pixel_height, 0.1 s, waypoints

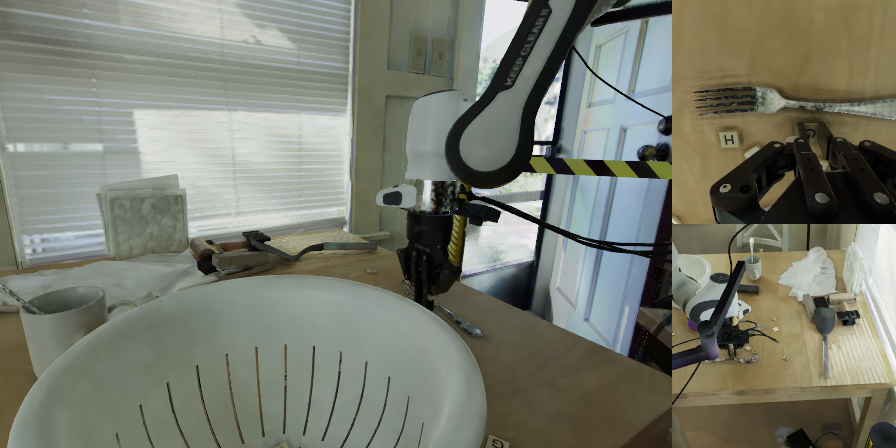R 156 275 576, 0 100 0, 48 0 -88, 17. Camera 293, 0 23 97, 100 -1 0

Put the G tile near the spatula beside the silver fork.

R424302018500500499483
